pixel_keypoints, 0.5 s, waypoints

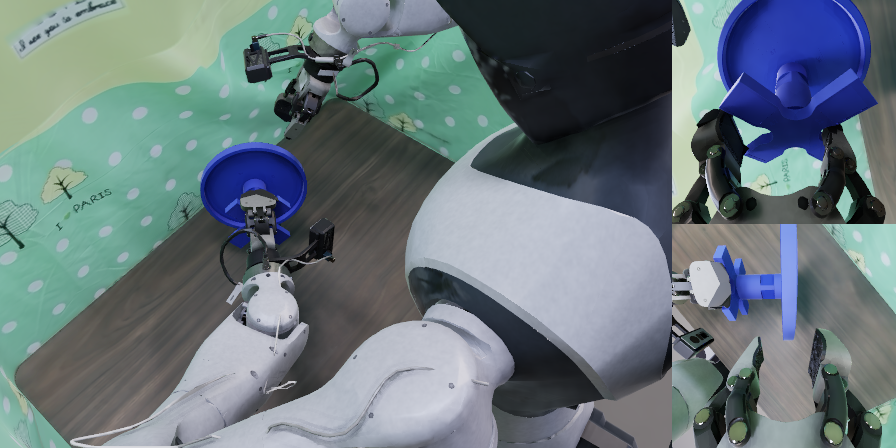R -84 -172 940, -49 68 55, -18 -70 70, 49. L -139 -19 958, -19 -69 70, -6 72 70, 82. Camera 1015, 0 -56 -83

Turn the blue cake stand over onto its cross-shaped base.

R470313543442411538438375540 L429559500424503486423465515
